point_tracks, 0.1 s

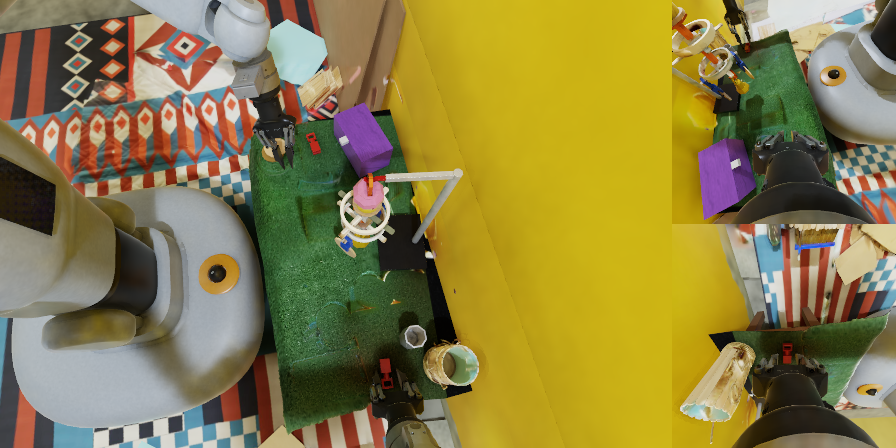R 105 305 775, -4 -17 99, -100 8 -3, 40. L -111 -135 867, 17 70 70, -98 7 17, 18. Camera 848, 0 -35 -94
0: (399.7, 412.1, 0.657)
1: (402.0, 372.2, 0.776)
2: (372.8, 375.0, 0.775)
10: (272.3, 118.1, 0.784)
11: (279.6, 165.8, 0.870)
12: (295.5, 164.2, 0.864)

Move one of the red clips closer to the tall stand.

0: (399.8, 412.0, 0.657)
1: (402.1, 372.1, 0.776)
2: (372.9, 374.9, 0.775)
10: (268.8, 108.1, 0.784)
11: (272.6, 149.6, 0.886)
12: (289.0, 151.2, 0.878)
